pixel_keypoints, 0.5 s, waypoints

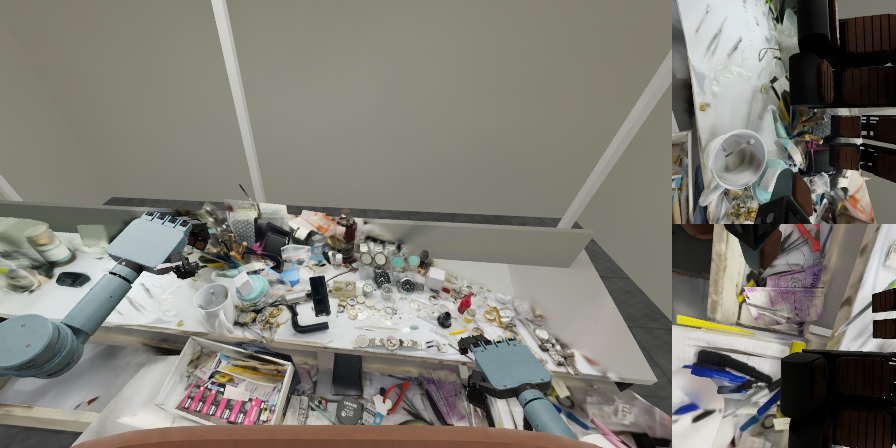R 332 366 638, 10 89 44, -39 44 -81, 106, tips -76 -55 119, -107 -175 113, -83 -188 109, -14 -81 61, 5 -92 52. L -326 71 640, -2 59 81, -11 -80 59, 36, tips -73 78 104, -75 121 111, -53 135 111, -12 83 62, 8 92 53. Base. Camera 704, -1 -78 -63

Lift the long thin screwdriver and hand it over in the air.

R653684495644705491647776499t500500500i500500500m500499500r500500500l500500501 L337500501363529503358564497t501501499i500500500m501498500r500500500l500500500 B500500500
